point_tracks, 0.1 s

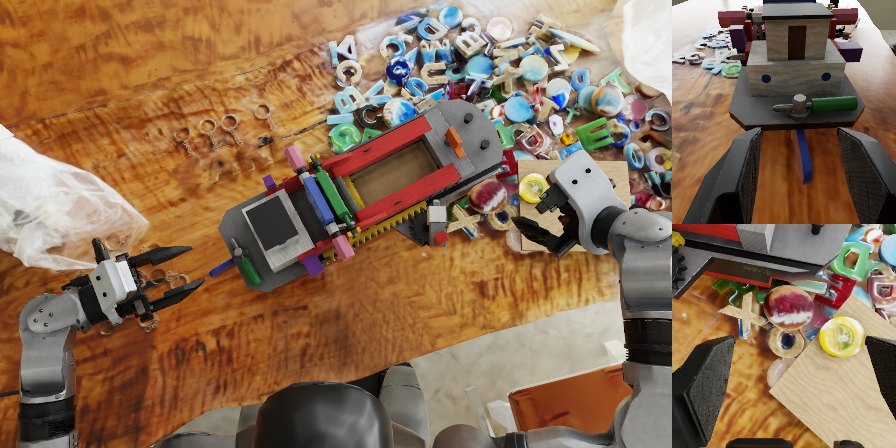R 258 -27 751, -40 -29 87, 77 -62 15, 72. L -184 55 748, 89 -35 29, 41 89 -19, 40. Camera 846, 0 -23 -97
0: (615.6, 231.7, 0.647)
1: (512.6, 225.4, 0.744)
2: (565.1, 181.0, 0.758)
10: (94.4, 304.5, 0.712)
11: (199.0, 289.1, 0.742)
12: (181.5, 246.0, 0.753)

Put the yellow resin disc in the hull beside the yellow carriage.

0: (619.6, 228.8, 0.655)
1: (518.0, 220.4, 0.754)
2: (572.9, 179.0, 0.767)
10: (94.6, 304.4, 0.713)
11: (199.1, 289.1, 0.742)
12: (181.7, 246.0, 0.753)
